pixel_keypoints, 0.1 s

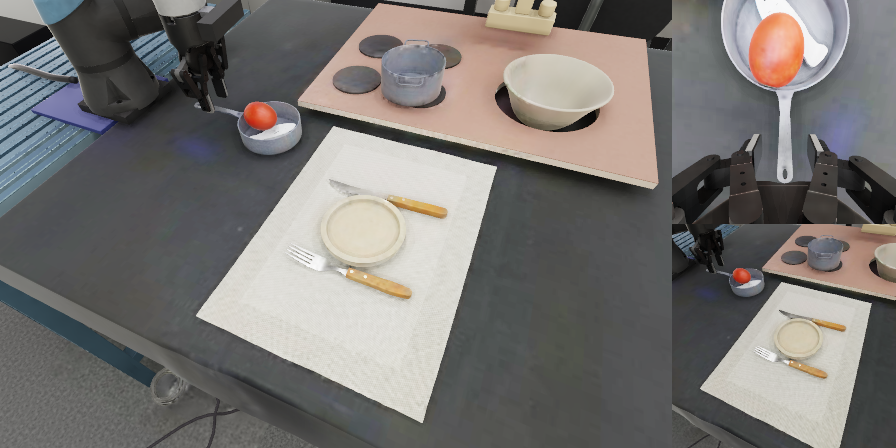R -228 -239 694, 5 61 79, -31 76 -57, 42. Camera 466, -5 -61 -79

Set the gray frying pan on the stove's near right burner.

R360226521389309516374334522
